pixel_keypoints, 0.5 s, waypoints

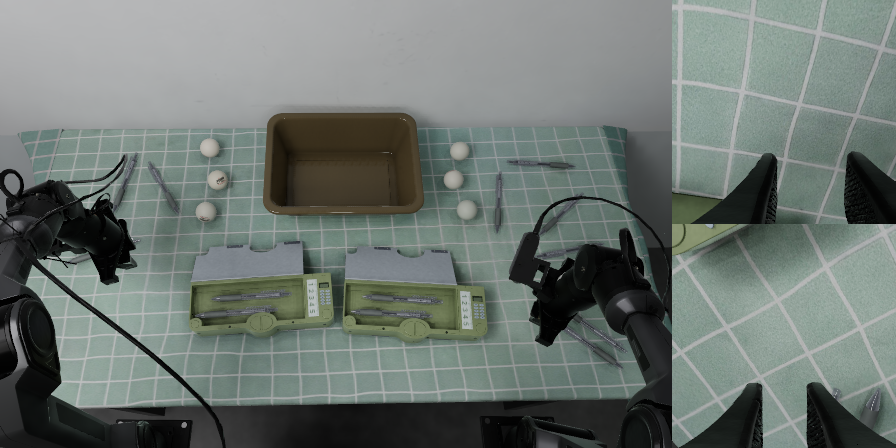R 339 148 796, 0 44 90, 48 -79 38, 19. L -365 56 835, 8 41 91, -26 -87 42, 28. Camera 871, 1 -43 -91

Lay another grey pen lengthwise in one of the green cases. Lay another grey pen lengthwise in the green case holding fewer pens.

R792603491747648495756624491 L219486505259511505261550503
